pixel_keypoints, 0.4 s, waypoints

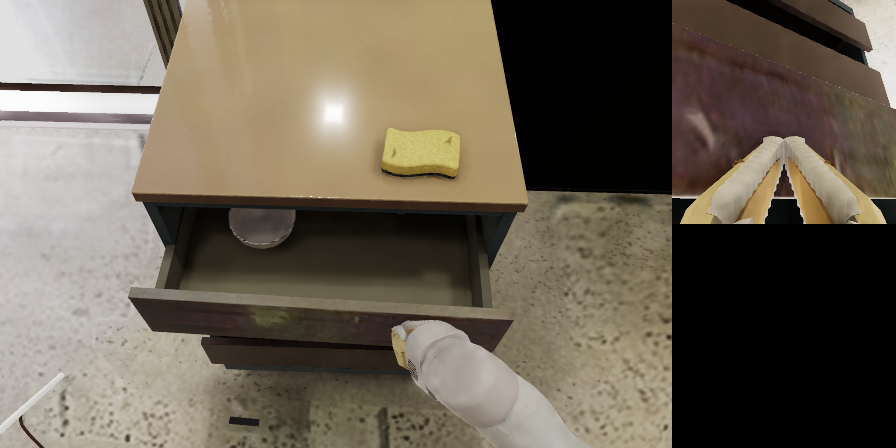R 104 170 871, -30 -9 95, -90 37 -25, 0. Camera 924, 0 -55 -84

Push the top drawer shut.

R600642539570609534560617534
